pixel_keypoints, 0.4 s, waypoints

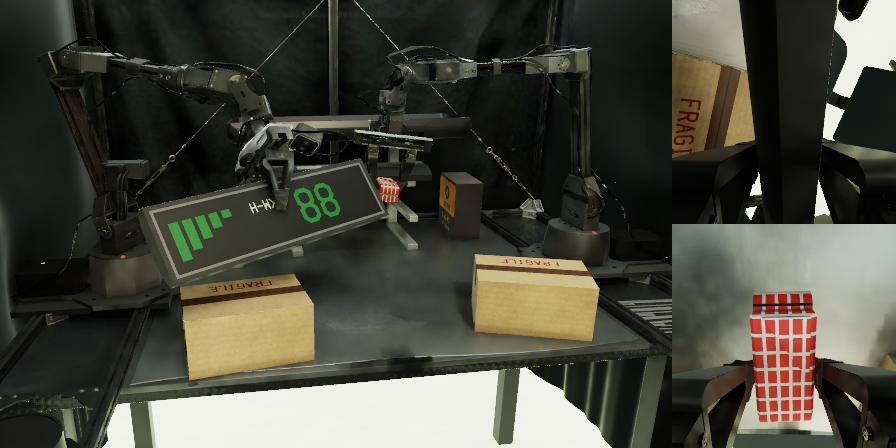R 99 -71 1109, -11 97 22, 99 9 8, 38. L -95 -23 870, 32 91 -28, 48 -41 -78, 30. Camera 459, 0 -96 -29

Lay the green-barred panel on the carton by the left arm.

R555443501549531509558532505 L406441524407523493407534467
